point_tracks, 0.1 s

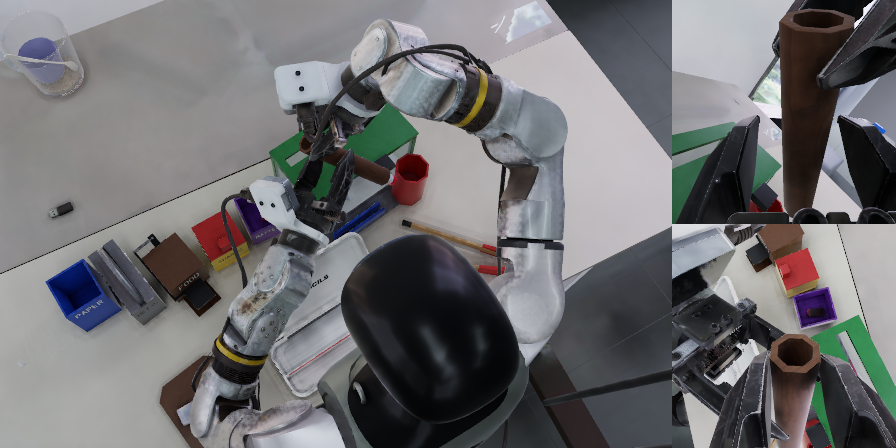R -24 -95 779, -48 46 75, -21 -89 42, 24. L -2 -84 811, 36 -91 22, 73 14 -67, 44. Camera 968, 0 -38 -92
0: (367.4, 82.5, 0.690)
1: (319.8, 160.5, 0.770)
2: (312.6, 129.8, 0.788)
10: (298.2, 244.2, 0.785)
11: (353.4, 158.3, 0.790)
12: (316.1, 154.9, 0.832)

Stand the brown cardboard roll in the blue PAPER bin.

0: (367.4, 82.5, 0.690)
1: (317.7, 151.9, 0.775)
2: (314.4, 138.0, 0.783)
10: (298.2, 242.3, 0.785)
11: (353.7, 156.3, 0.788)
12: (316.1, 152.5, 0.830)
